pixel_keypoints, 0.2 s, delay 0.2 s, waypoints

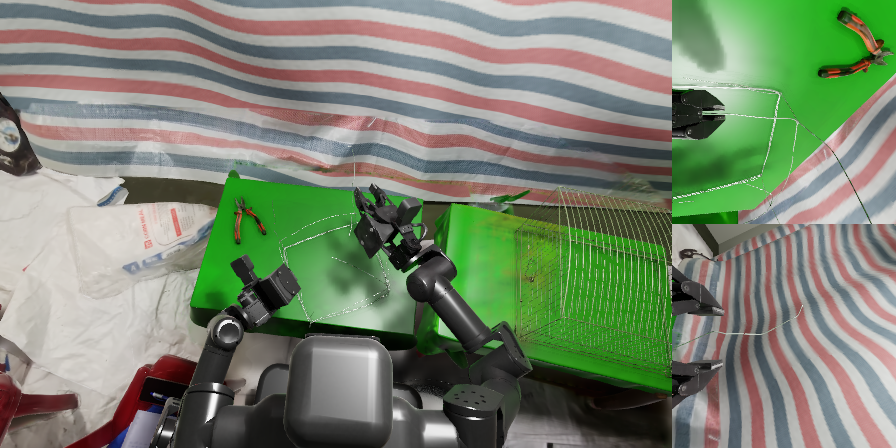R 81 -93 1208, -45 -79 42, 84 -21 50, 45. L -146 151 1320, 29 -32 90, 78 -46 -42, 4. Camera 1340, 1 -43 -90

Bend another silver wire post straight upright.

R550468476517433499533428495 L435602500454573501450576498
